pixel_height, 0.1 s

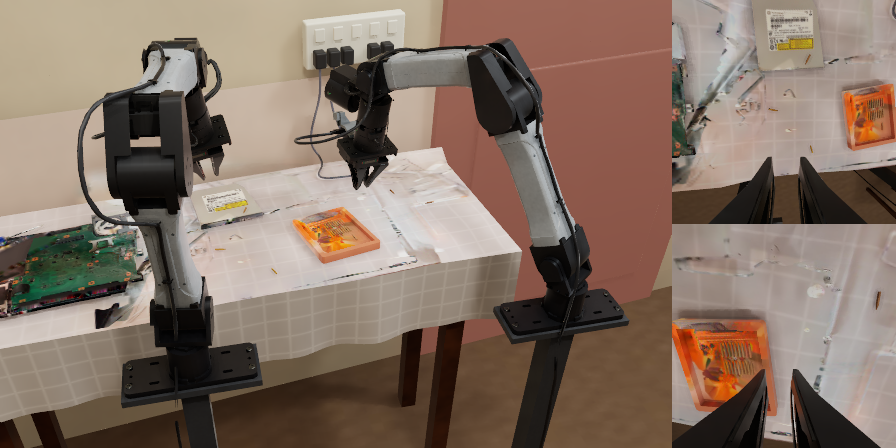R 49 731 1165, -12 99 9, 90 7 43, 21. L -224 629 1038, 7 95 29, 95 -15 29, 21. Camera 819, 0 58 81, 100 0 0

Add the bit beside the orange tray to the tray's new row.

R377171079501496496501 L239194140495483493499
